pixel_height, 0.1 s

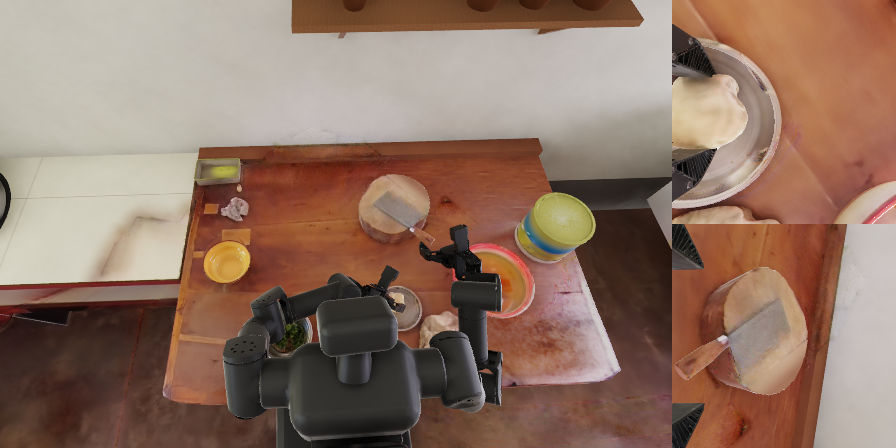R 352 1194 597, -25 59 77, 95 -2 32, 108. L 237 1436 441, 50 84 22, 74 -28 -61, 62. Camera 1472, 1 88 48, 100 -1 0

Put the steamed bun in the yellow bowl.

L395302039500500500497
